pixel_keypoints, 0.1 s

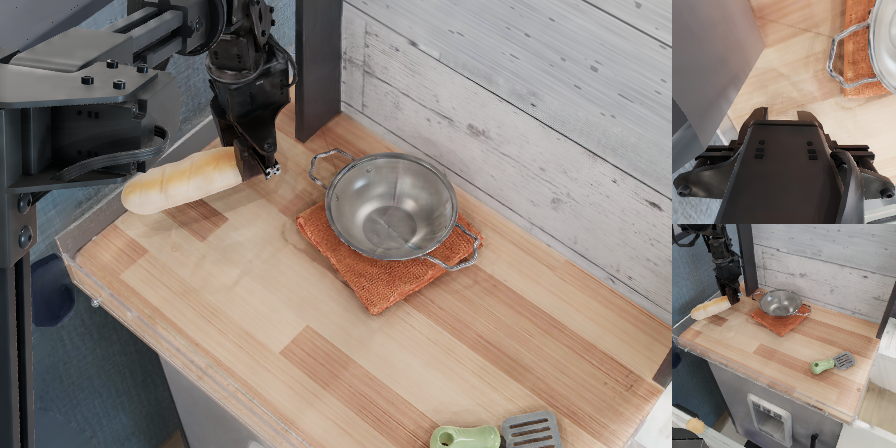R -70 -54 752, 0 59 81, 48 71 -51, 25. Camera 624, 0 -57 -82

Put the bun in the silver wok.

R414175433422346437429377452
